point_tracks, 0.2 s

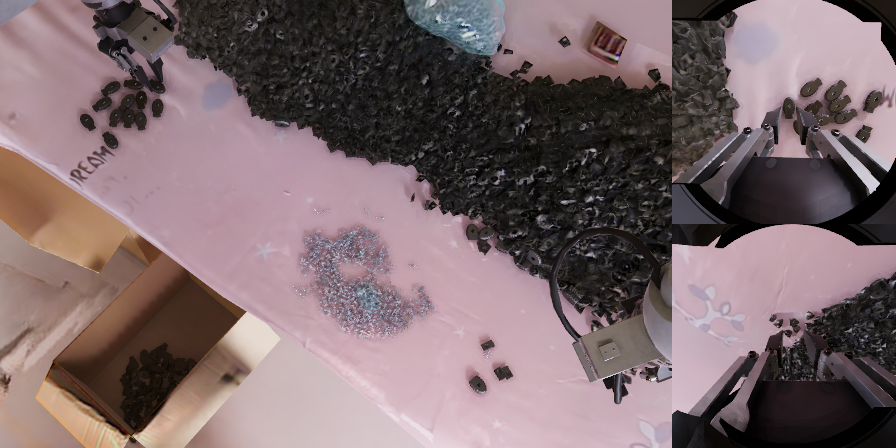R 353 148 894, 16 25 95, -33 -90 29, 30. L -280 -219 1136, 16 52 84, -60 73 -33, 23. Camera 953, 0 -42 -91
0: (652.5, 336.3, 0.779)
1: (637.5, 366.2, 0.887)
2: (619.0, 327.2, 0.901)
10: (122.7, 23.2, 1.035)
11: (144.2, 90.6, 1.129)
12: (163.3, 72.2, 1.143)

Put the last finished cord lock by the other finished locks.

0: (652.6, 336.2, 0.779)
1: (637.7, 366.4, 0.886)
2: (618.9, 326.9, 0.901)
10: (123.1, 22.7, 1.034)
11: (143.1, 91.7, 1.127)
12: (165.1, 70.2, 1.144)
